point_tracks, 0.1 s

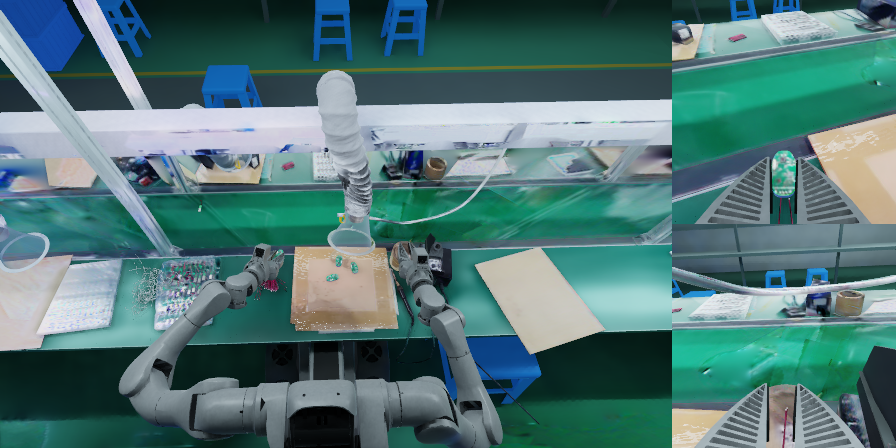R 259 84 1359, -6 -49 87, 100 0 7, 25. L -222 118 1390, 22 -24 95, 96 24 -16, 24. Camera 1270, 0 -56 -83
0: (413.2, 265.3, 1.255)
1: (399.3, 246.6, 1.358)
2: (411.1, 246.5, 1.361)
10: (265.7, 265.8, 1.276)
11: (283.5, 256.3, 1.386)
12: (272.9, 253.4, 1.393)

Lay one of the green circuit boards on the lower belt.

0: (413.1, 265.3, 1.255)
1: (399.1, 246.6, 1.358)
2: (411.2, 246.5, 1.361)
10: (264.6, 251.4, 1.318)
11: (277.6, 241.7, 1.431)
12: (272.8, 240.8, 1.434)
